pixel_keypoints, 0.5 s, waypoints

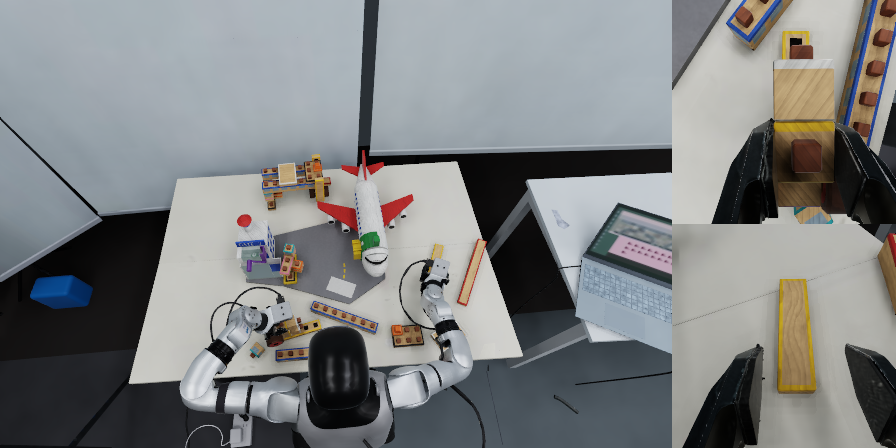R 337 148 1185, 30 -44 84, 94 28 -19, 52. L -155 300 1045, 50 31 81, 31 81 -50, 31. Camera 1153, -2 -52 -85

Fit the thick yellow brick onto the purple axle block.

R597597500590562499608569501 L421644498450660501447641495
